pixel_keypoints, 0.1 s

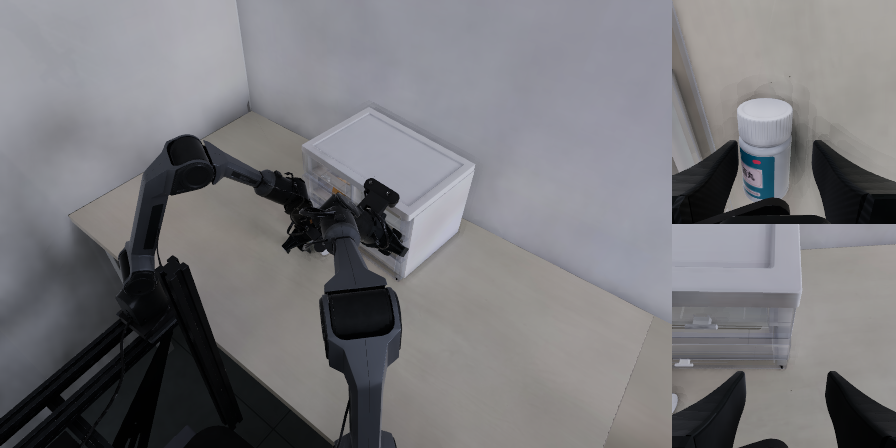R 106 25 1000, 49 18 85, 69 51 -51, 55. L -51 46 1231, 17 47 86, -76 62 -19, 51. Camera 951, 0 -69 -72

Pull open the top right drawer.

R525502500536503502564533498 L471494508471540508494510508
